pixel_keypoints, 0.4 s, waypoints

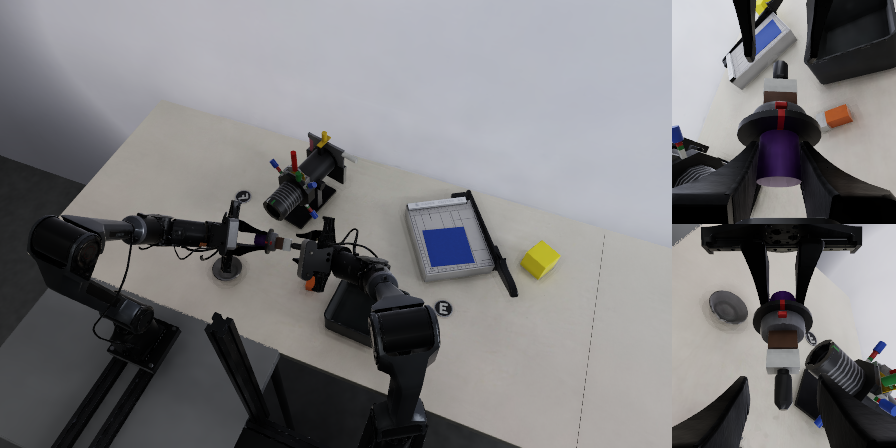R -79 55 1153, -72 -16 67, 16 -99 -7, 48. L -175 36 1183, 86 12 50, -17 98 6, 28. Camera 1154, 0 -58 -82

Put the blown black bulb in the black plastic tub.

R491548522452551519457512520 L374515500424529499426517501
